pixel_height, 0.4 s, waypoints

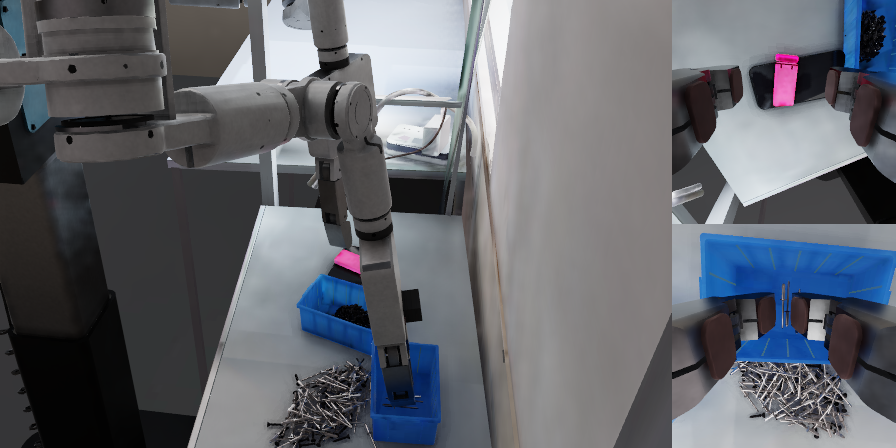R 96 811 786, 17 99 -1, -5 0 -100, 24. L 37 733 1097, 14 98 -10, -55 0 -84, 101. Camera 830, 0 55 83, 100 0 0

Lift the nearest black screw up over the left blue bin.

R396361074500500500502 L358226097500500500499
